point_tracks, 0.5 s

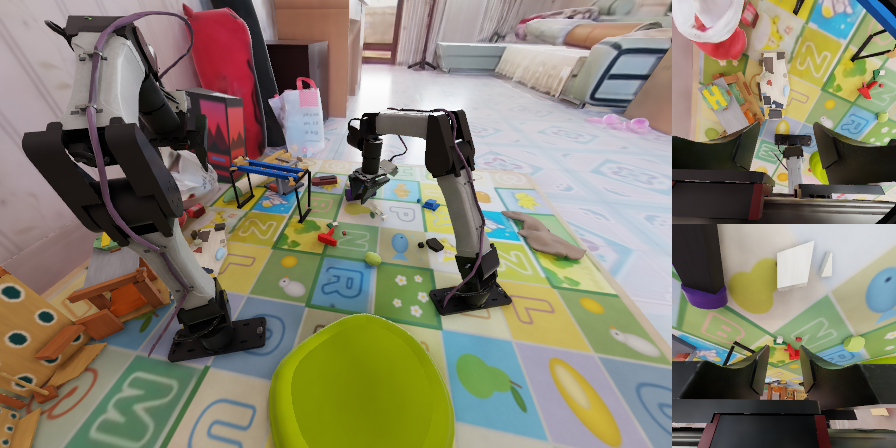R 81 -93 832, -2 77 64, 57 53 -63, 47. L -352 -133 558, -10 41 91, 98 -12 16, 87. Camera 550, 0 -78 -63
0: (362.5, 164.8, 0.756)
1: (353.5, 192.6, 0.853)
2: (365.8, 201.6, 0.811)
10: (153.9, 126.0, 0.450)
11: (208.8, 164.6, 0.567)
12: (158.9, 168.3, 0.550)

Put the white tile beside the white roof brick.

0: (338.3, 180.9, 0.754)
1: (334.6, 207.9, 0.848)
2: (341.6, 216.3, 0.810)
10: (153.9, 125.9, 0.449)
11: (208.8, 164.6, 0.567)
12: (158.9, 168.3, 0.550)
